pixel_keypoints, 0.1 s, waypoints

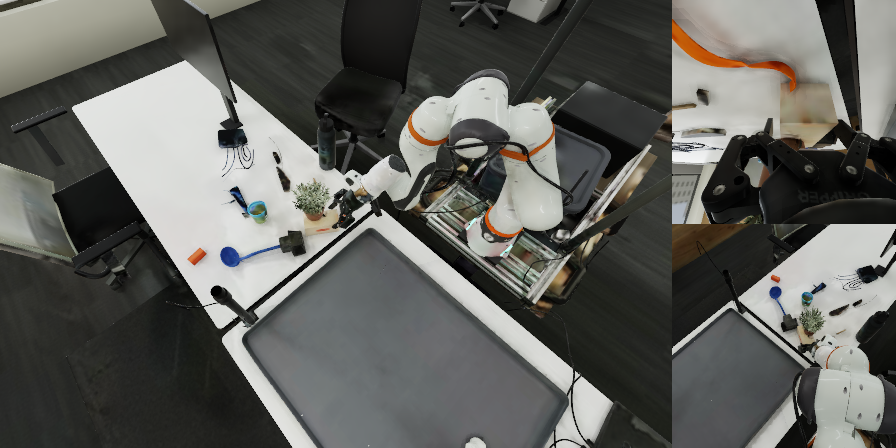R -17 -23 1130, -63 49 60, 16 84 -52, 88. Camera 1002, 0 -51 -86

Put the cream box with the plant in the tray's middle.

R511472513490480512493514514
